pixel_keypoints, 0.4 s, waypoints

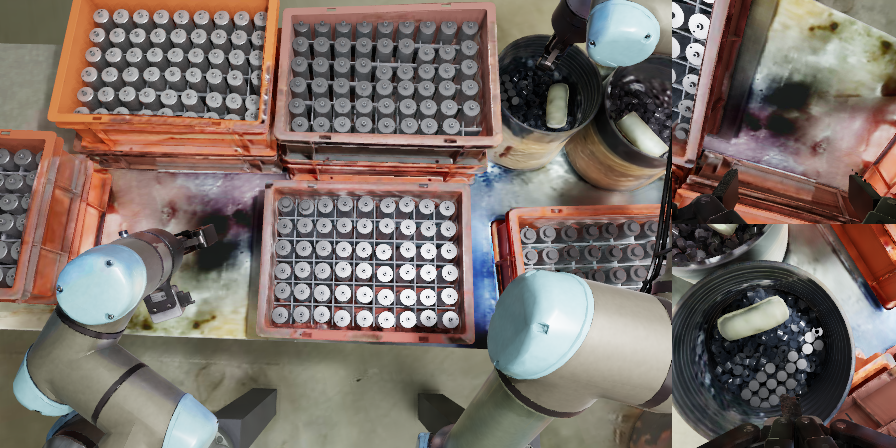R 379 -291 839, 2 23 97, -53 83 -19, 0. L -266 30 768, -9 -11 99, -95 30 -5, 88. Camera 1013, -2 -22 -97

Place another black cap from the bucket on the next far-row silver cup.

R722255651700290634693318629 L321545500313540500372513500
